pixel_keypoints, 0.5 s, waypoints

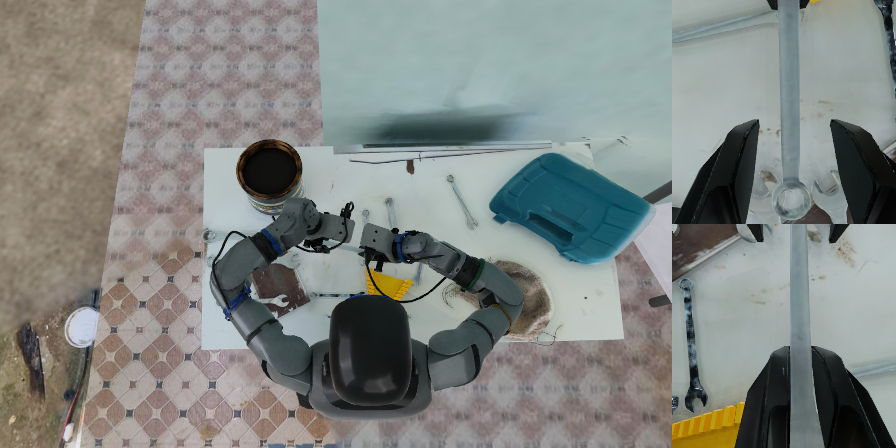R 61 61 1070, -70 8 71, 23 -92 33, 12. L -15 41 1060, 36 40 85, -24 91 -32, 40. Camera 1109, 0 -32 -95

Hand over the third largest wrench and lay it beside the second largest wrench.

R568537500526547502527534498 L474500517493536522496524510
